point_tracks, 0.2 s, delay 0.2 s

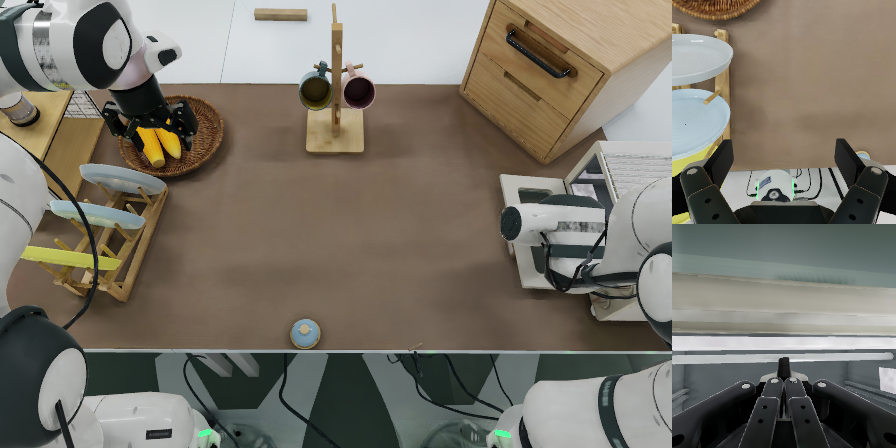R 656 12 1017, 90 5 44, -18 -87 46, 0. L -320 -141 813, 3 55 83, 100 0 -3, 88. Camera 949, 1 -48 -88
0: (582.1, 226.5, 0.964)
1: (617.0, 232.8, 1.012)
2: (612.9, 225.3, 1.022)
10: (139.9, 98.3, 0.713)
11: (194.2, 148.8, 0.811)
12: (137.8, 149.4, 0.815)

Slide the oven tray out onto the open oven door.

0: (589.1, 223.4, 0.958)
1: (624.2, 229.9, 1.006)
2: (619.9, 222.3, 1.016)
